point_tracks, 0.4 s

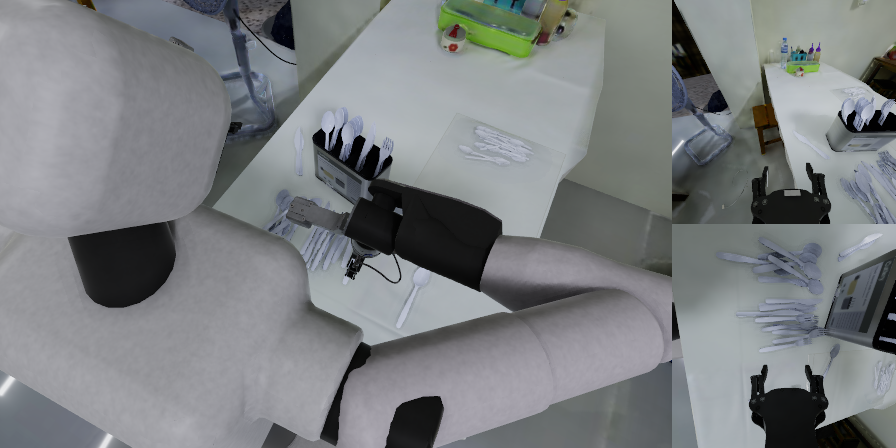R 49 58 845, 0 23 97, 45 -87 20, 70. L -251 -239 959, 55 -20 81, 75 55 -37, 70. Camera 839, 0 -52 -85
0: (364.7, 241.8, 0.728)
1: (350.7, 272.9, 0.836)
2: (370.6, 233.3, 0.854)
10: (179.9, 117.9, 0.861)
11: (238.0, 127.6, 0.942)
12: (212.1, 109.2, 0.975)

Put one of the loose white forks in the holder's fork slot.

0: (363.7, 243.7, 0.736)
1: (353.7, 278.9, 0.840)
2: (370.8, 238.4, 0.862)
